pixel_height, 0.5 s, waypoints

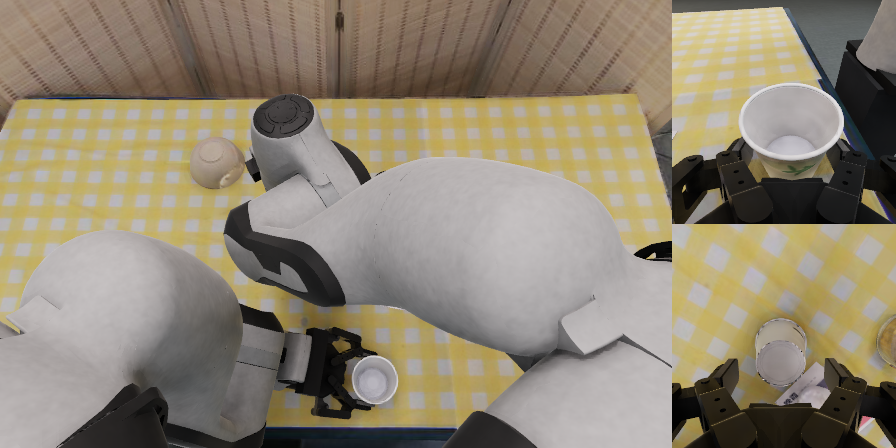R -59 751 319, 0 100 0, 85 -1 52, 75. L 51 813 71, 85 52 -14, -16 0 -99, 65. Camera 851, 0 92 40, 100 0 0

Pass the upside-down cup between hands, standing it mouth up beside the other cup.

R306236068500500501488 L360378052500500499520
